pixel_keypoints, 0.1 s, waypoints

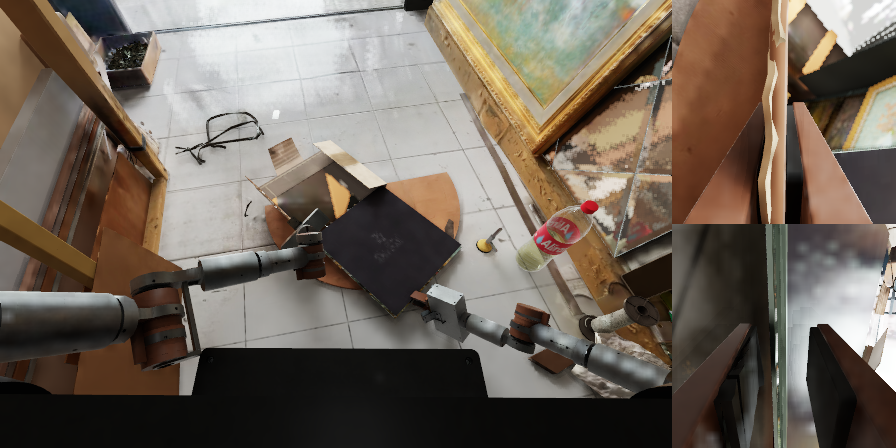R 238 219 935, -63 -19 76, -33 -82 -47, 19. L -101 22 982, -15 -2 99, 68 -73 9, 2. Base. Camera 961, -1 -53 -85

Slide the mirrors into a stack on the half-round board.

R617635502582620504578603499 L469514500469508500466513501 B500500500
